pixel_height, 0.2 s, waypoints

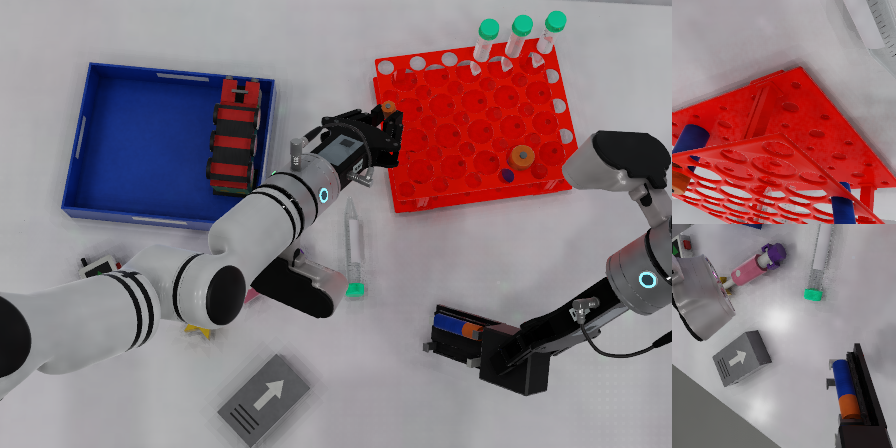R 167 790 93, -51 79 -33, 78 59 20, 31. L 53 844 351, 52 54 67, -85 26 45, 14. Camera 932, 0 96 27, 100 0 0

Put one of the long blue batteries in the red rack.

R518358142500500500469 L393119089505499508486
